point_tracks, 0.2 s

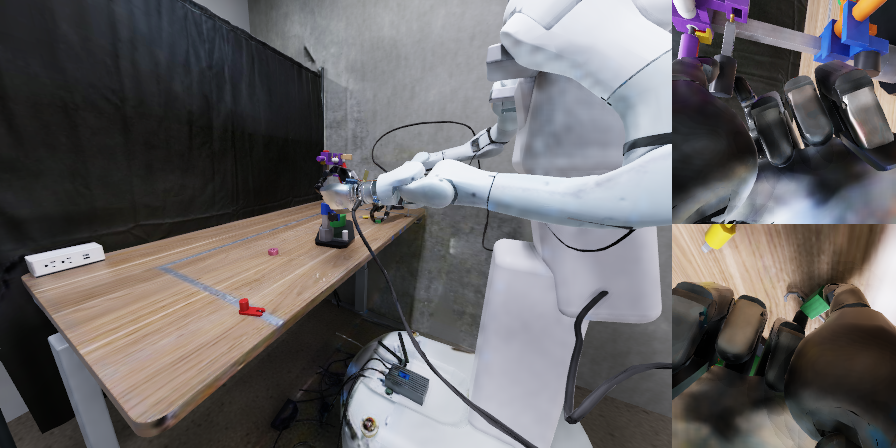R 198 -17 1147, -13 94 32, 97 5 25, 24, tips -21 -145 243, -21 -180 244, -5 -143 145, 21 -137 143, 37 -147 131. L -23 -151 732, -17 -61 78, -62 68 40, 14, tips -40 155 227, -40 181 227, -20 155 132, 0 156 130, 15 166 116. Camera 294, 0 -97 -26
0: (382.9, 195.5, 1.108)
1: (373.7, 220.1, 1.141)
2: (382.3, 220.6, 1.152)
3: (-0.021, -0.145, 0.243)
4: (-0.021, -0.180, 0.244)
5: (-0.005, -0.143, 0.145)
6: (0.021, -0.137, 0.143)
7: (0.037, -0.147, 0.131)
10: (334.6, 194.2, 0.639)
11: (324.8, 178.1, 0.739)
12: (331.7, 169.4, 0.725)
13: (-0.040, 0.155, 0.227)
14: (-0.040, 0.181, 0.227)
15: (-0.020, 0.155, 0.132)
16: (0.000, 0.156, 0.130)
17: (0.015, 0.166, 0.116)

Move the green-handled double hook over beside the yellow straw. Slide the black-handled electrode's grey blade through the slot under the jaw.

0: (382.7, 195.8, 1.108)
1: (375.9, 220.5, 1.143)
2: (379.8, 220.7, 1.148)
3: (-0.022, -0.144, 0.243)
5: (-0.005, -0.142, 0.145)
6: (0.021, -0.138, 0.143)
10: (334.3, 195.1, 0.641)
11: (326.2, 177.0, 0.738)
12: (330.2, 172.0, 0.730)
